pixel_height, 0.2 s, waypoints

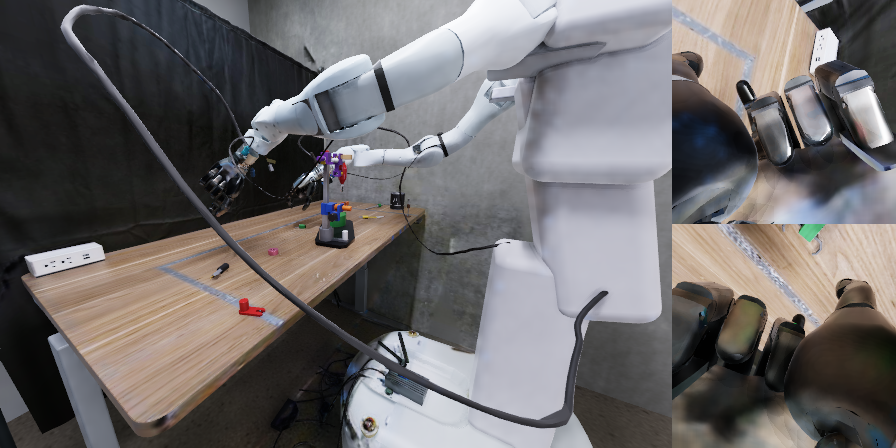R -158 193 1006, -17 98 -13, 96 13 -27, 44, tips -26 -134 246, -24 -190 246, -5 -143 145, 21 -137 143, 37 -147 131. L -345 144 664, -30 68 -67, -86 11 50, 36, tips -45 144 231, -44 190 229, -20 155 132, 0 156 130, 15 166 116. Camera 294, 0 26 97, 100 0 0

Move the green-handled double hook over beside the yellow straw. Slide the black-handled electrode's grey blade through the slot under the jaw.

R300210085514500493502t500500500i500500500m500500500r500500500l500500500 L213223124500485504503t500500500i500500500r500500500
